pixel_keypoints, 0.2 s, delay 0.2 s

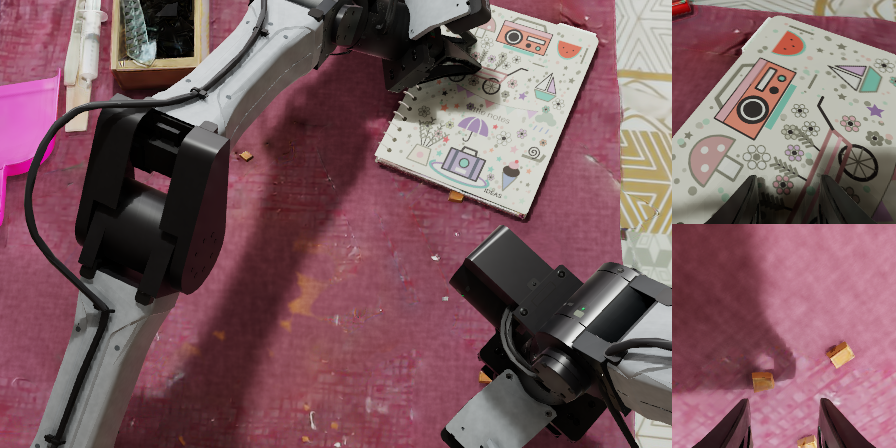R 174 143 796, 1 31 95, -72 -66 23, 35. L 137 -181 940, 84 12 52, 9 93 -36, 30. Camera 840, -6 -36 -93

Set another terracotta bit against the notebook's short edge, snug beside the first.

R730731501729789502671732500 L534226525624295529618242527
